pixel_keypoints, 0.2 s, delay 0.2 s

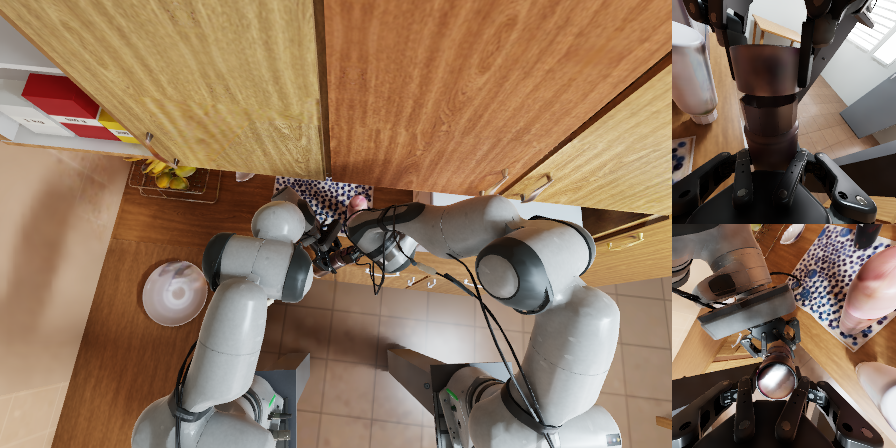R 49 104 1209, -49 31 81, 69 -43 58, 59. L 6 149 1301, 53 72 45, -46 69 -56, 60. Camera 1457, 0 -26 -96

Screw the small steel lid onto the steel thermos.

R530534518507550527515545507 L484527499500568507504555490
